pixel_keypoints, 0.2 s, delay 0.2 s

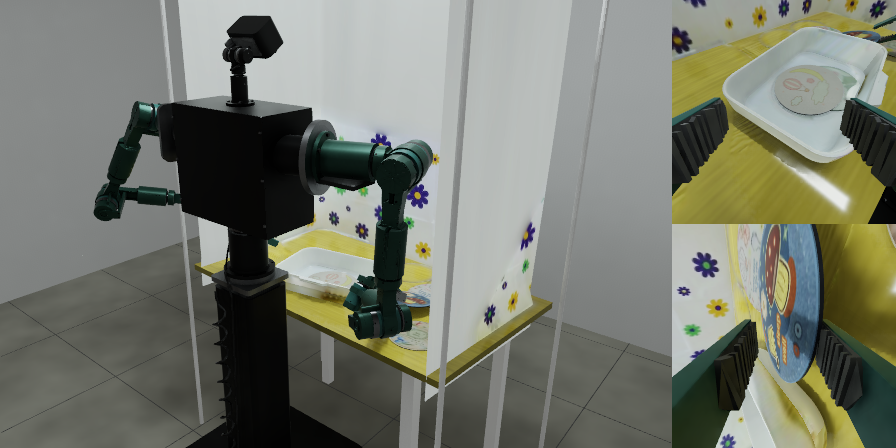R 187 232 1855, 36 26 90, -25 95 -18, 39. L -216 49 2078, 86 45 23, 7 34 -94, 80. Camera 917, 0 -94 -34

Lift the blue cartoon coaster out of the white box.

R548604501560603501557625501 L408498500
